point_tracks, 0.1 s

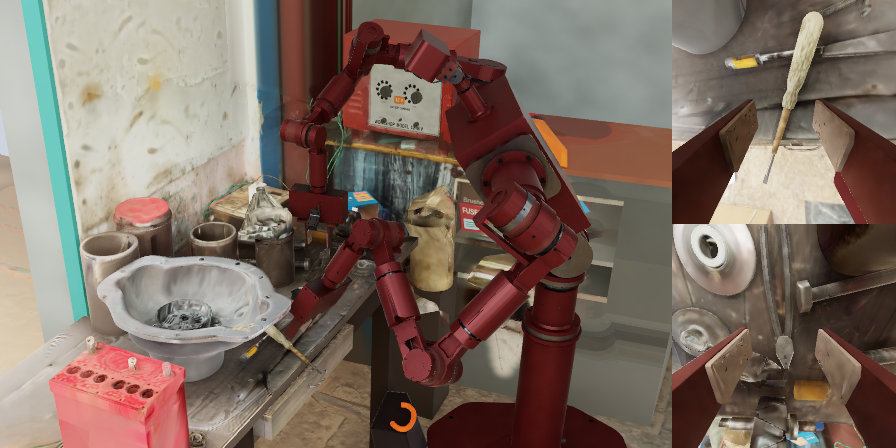R -43 41 2164, 0 89 46, -94 -16 31, 48. L -84 226 1829, -49 74 46, 49 -21 85, 42. Camera 1090, 0 -89 -45
0: (318.5, 197.9, 2.108)
1: (331.7, 242.3, 2.153)
2: (306.8, 237.9, 2.175)
10: (324.3, 289.6, 1.773)
11: (304.8, 324.0, 1.855)
12: (289.7, 333.0, 1.802)

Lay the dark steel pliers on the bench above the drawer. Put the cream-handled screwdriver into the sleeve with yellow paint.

0: (318.1, 197.4, 2.107)
1: (330.8, 242.0, 2.151)
2: (306.8, 237.6, 2.172)
10: (323.5, 288.8, 1.776)
11: (304.3, 323.3, 1.859)
12: (288.9, 332.3, 1.805)
